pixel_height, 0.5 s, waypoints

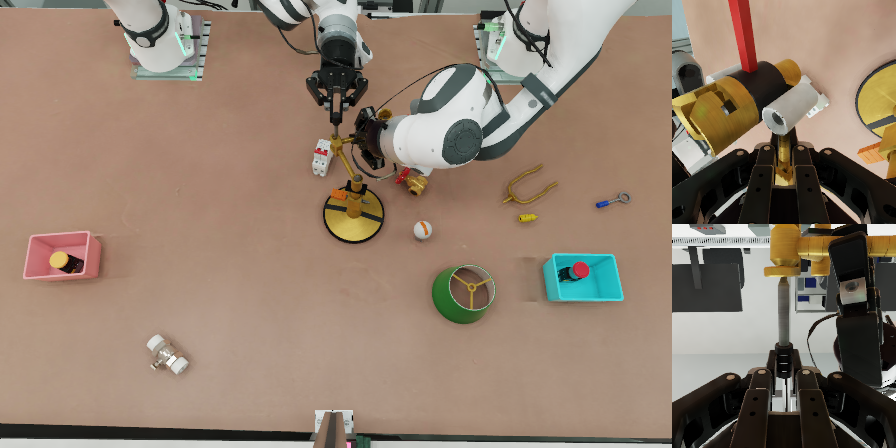R -2 735 502, -2 0 -100, 100 -1 -2, 16. L 42 823 502, -41 77 49, 21 60 -77, 13. Camera 1027, 0 94 34, 100 0 0

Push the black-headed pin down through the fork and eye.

R335115293500500500484 L355139205499500502488
